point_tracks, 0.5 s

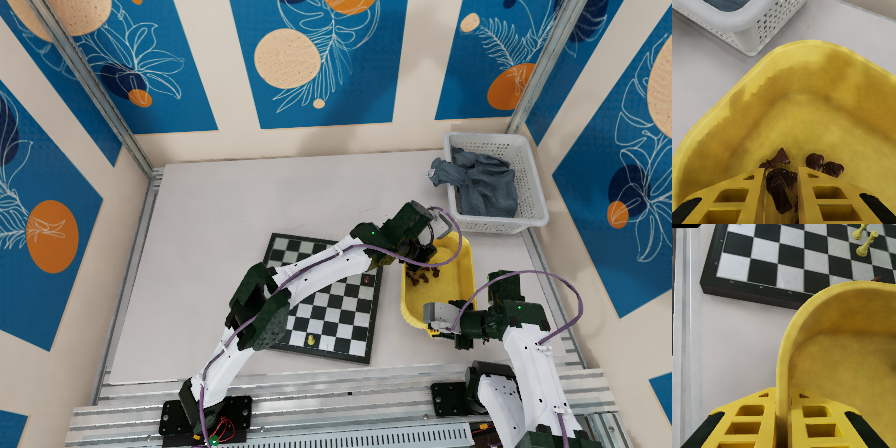R 214 228 866, -70 19 69, 9 -93 36, 5. L 217 56 928, 62 7 78, 52 71 -48, 13. Camera 954, -2 -55 -83
0: (481.9, 324.4, 0.783)
1: (430.7, 330.7, 0.861)
2: (430.8, 319.4, 0.870)
10: (402.2, 245.9, 0.834)
11: (430.4, 252.4, 0.920)
12: (421.8, 242.3, 0.936)

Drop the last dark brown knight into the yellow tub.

0: (481.9, 324.4, 0.783)
1: (430.7, 329.6, 0.862)
2: (430.8, 320.6, 0.869)
10: (410.1, 248.6, 0.837)
11: (437.6, 250.3, 0.924)
12: (432.1, 244.3, 0.933)
